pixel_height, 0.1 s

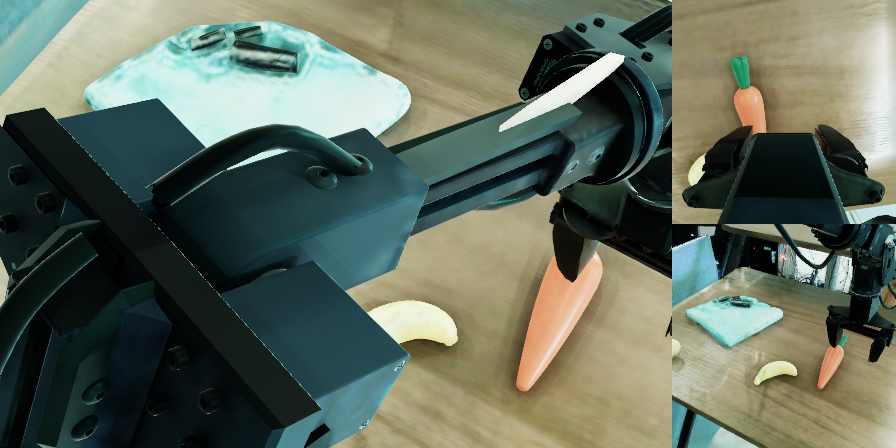R 154 506 299, 5 100 -2, 80 -5 -59, 56. Camera 575, 0 83 55, 100 0 0

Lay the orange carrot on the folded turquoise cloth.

R599271062501492503500
